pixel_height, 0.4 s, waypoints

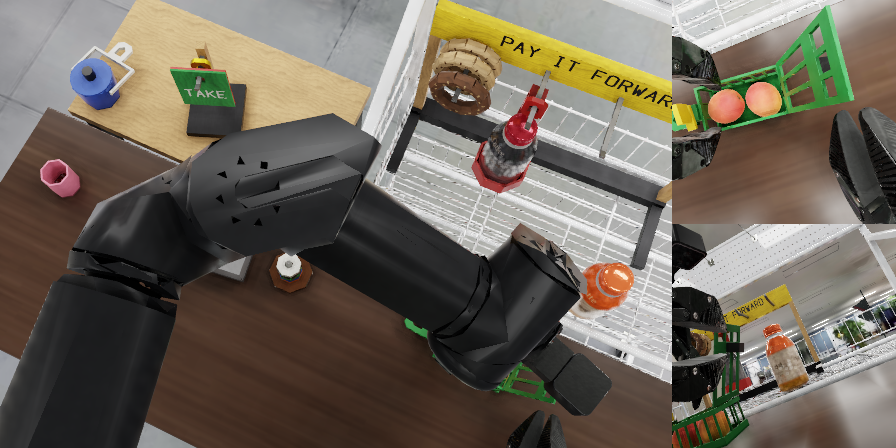R 247 890 26, 36 -7 93, -35 91 21, 24. L 163 935 123, 0 100 -1, -71 -1 -71, 40. Camera 985, 0 96 29, 100 0 0

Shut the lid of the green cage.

R544415090503499504501 L454330110503501498501
